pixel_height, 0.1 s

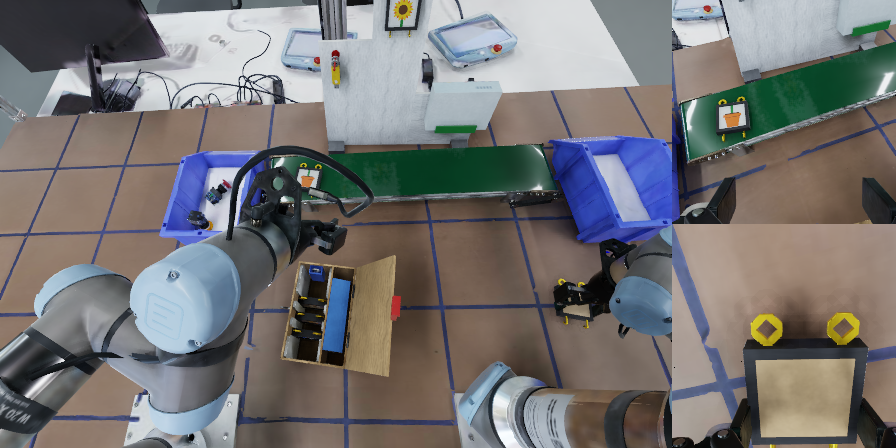R 519 781 120, -4 98 -18, 98 0 -20, 72. L -72 475 232, 21 76 61, 94 0 -33, 88. Camera 814, -5 91 41, 100 6 0

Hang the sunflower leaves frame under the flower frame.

R582307059500500500488 L311216340500500500500
